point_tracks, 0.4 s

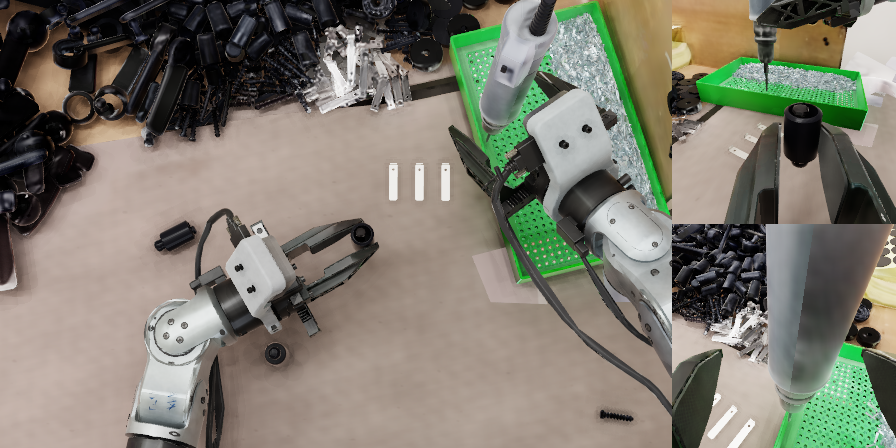R 136 -95 760, -52 -68 52, 83 -55 10, 78. L 21 14 790, 88 -47 7, 47 84 -26, 19. Camera 852, -6 -22 -97
0: (596.5, 206.4, 0.698)
1: (452.3, 141.2, 0.755)
2: (548.1, 77.3, 0.765)
10: (236.6, 306.7, 0.781)
11: (371.2, 259.4, 0.785)
12: (349.1, 220.6, 0.795)

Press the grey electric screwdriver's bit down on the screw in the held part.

0: (598.6, 202.3, 0.694)
1: (453.9, 134.9, 0.751)
2: (551.6, 70.5, 0.759)
10: (236.5, 306.6, 0.781)
11: (365.7, 249.8, 0.787)
12: (354.5, 230.1, 0.792)
